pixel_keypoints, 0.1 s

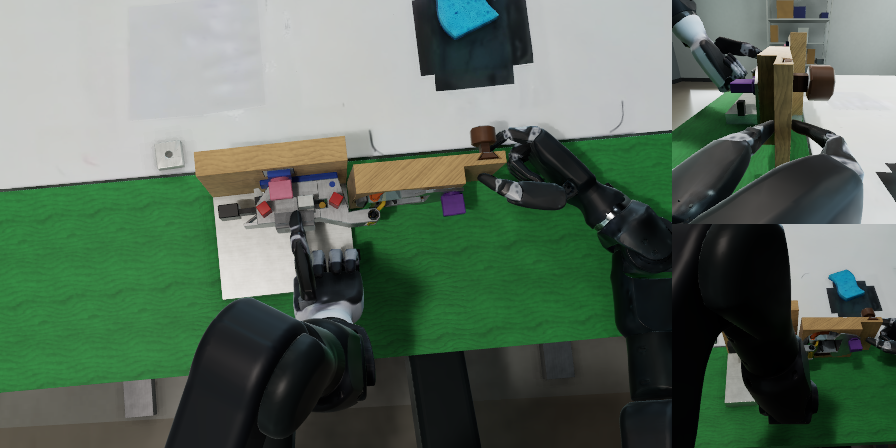R 176 -69 1151, -99 12 -2, -12 -99 12, 13, tips 6 99 171, 8 133 184, -6 94 121, -25 98 124, -43 98 120. L -47 -1 1126, -28 -95 12, 0 12 99, 50, tips 5 107 165, 5 179 167, 14 113 108, 34 116 106, 51 119 104. Camera 1218, 0 -13 -99

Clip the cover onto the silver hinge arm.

R742398500646427501644403499t500500500i500499500l500500500 L488635500460492479459488523t500500500i500500500
